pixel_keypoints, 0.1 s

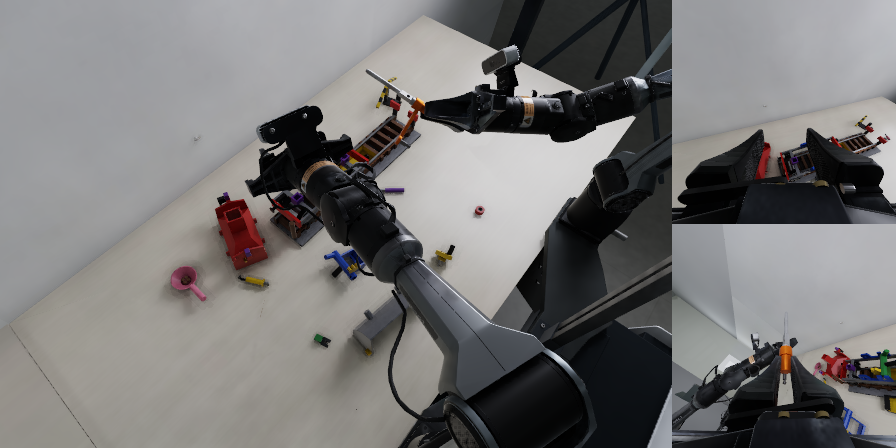R 147 -177 636, -99 -2 -10, -10 -9 99, 14. L -83 -119 641, -47 -46 75, 85 -45 25, 55. Camera 797, 0 -52 -85

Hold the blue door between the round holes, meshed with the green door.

R667336500596328511592332490 L472464552461398539421438549
